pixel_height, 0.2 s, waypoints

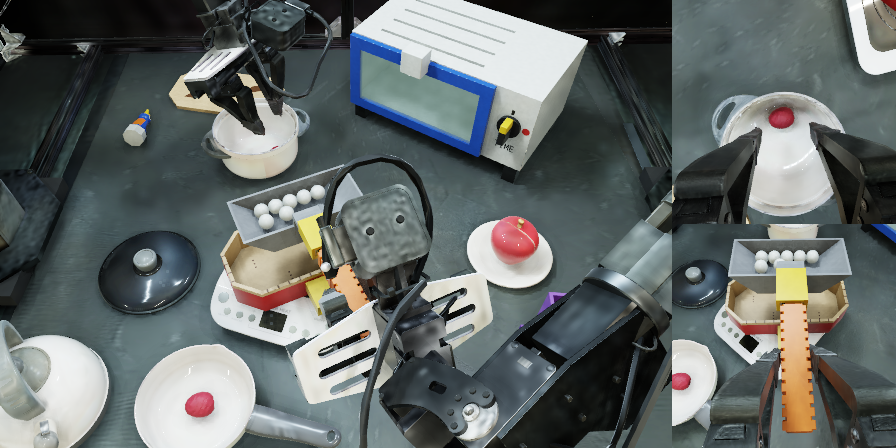R 1 415 264, -35 52 78, 91 0 41, 21. L -102 480 571, 35 92 -20, -48 -1 -88, 36. Camera 559, -2 77 63, 100 2 0

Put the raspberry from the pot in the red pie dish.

R348291143500500500479 L273116082500502498499
